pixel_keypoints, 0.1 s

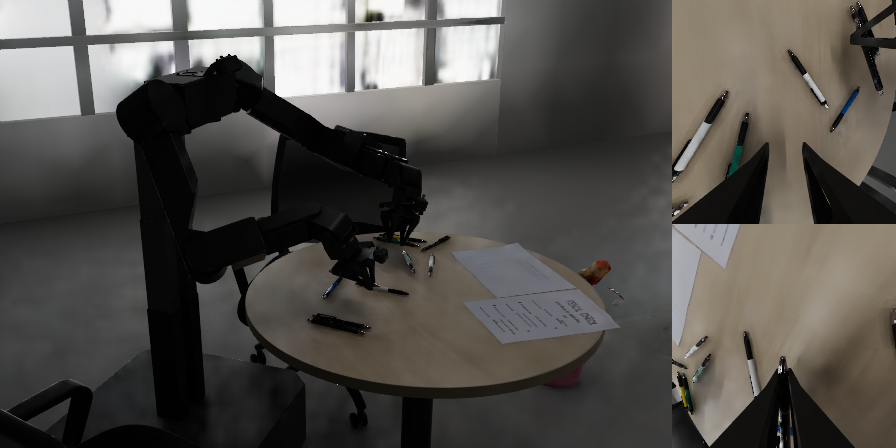R 79 142 1771, 48 78 41, -54 63 -56, 9. L 157 42 1958, -17 98 -13, -88 -21 -44, 37. Camera 797, 0 -94 -34

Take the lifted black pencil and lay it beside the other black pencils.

R511534489536592485531601486 L571461511556527517578530515
